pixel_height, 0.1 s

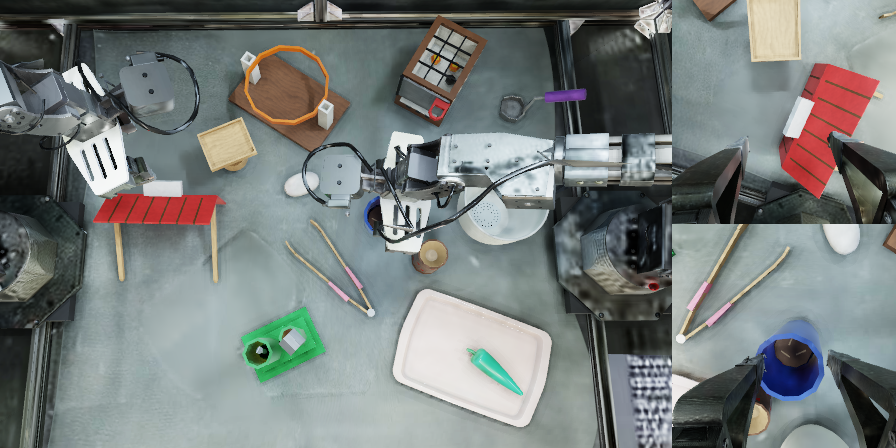R 77 731 179, -27 96 0, 6 1 100, 46. L -248 663 238, 24 97 10, 39 0 -92, 65. Camera 845, 2 98 21, 100 -2 0

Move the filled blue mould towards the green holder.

R386205116500500500499 L138152181500500500501
